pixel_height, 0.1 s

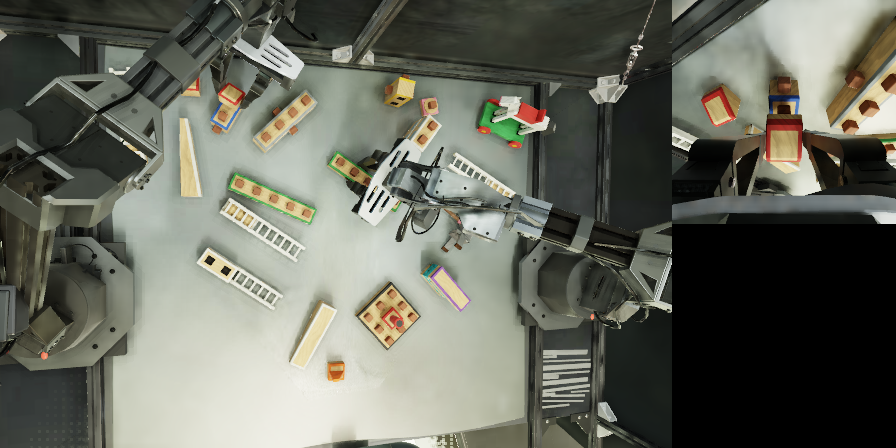R 213 698 66, -22 97 14, 55 0 84, 31. L -12 641 183, -23 87 -44, 87 -1 -48, 31. Camera 711, 24 97 -4, 97 -24 0

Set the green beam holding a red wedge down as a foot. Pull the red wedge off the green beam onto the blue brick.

R357175014500500501469 L232096066501500500469
